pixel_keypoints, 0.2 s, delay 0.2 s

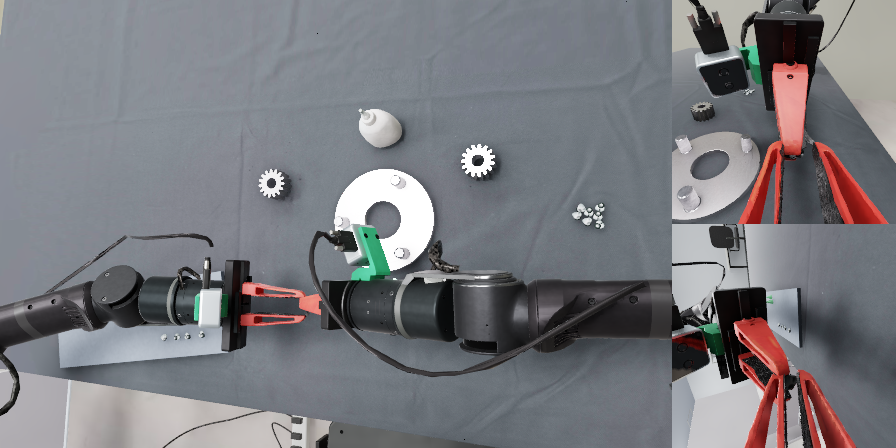R -30 96 644, -73 4 68, 68 7 73, 8. L -48 99 652, 97 1 -23, -3 100 -8, 19. Camera 703, -36 -8 -93

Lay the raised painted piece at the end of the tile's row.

R557629499470620504481619494 L372614501462633505464609502
